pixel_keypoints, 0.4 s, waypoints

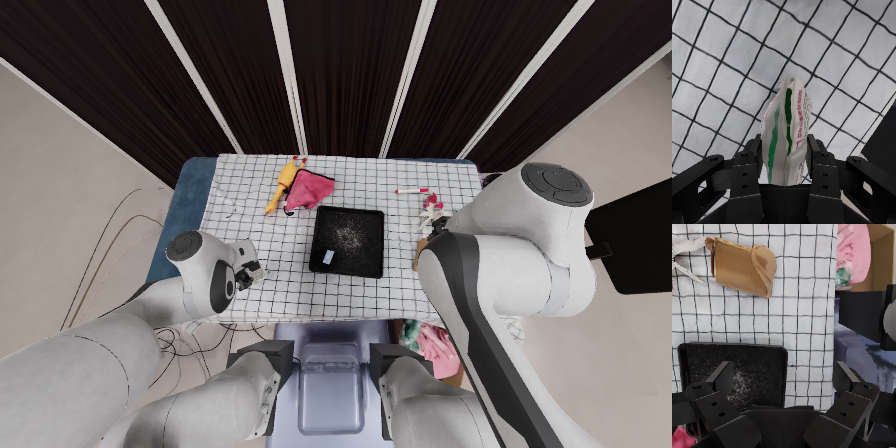R 242 82 539, 1 39 92, -6 92 -39, 85. L -299 167 733, 0 38 92, 44 83 -35, 34. Camera 852, 0 -38 -92

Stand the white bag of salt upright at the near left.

L397563507416594496409555515
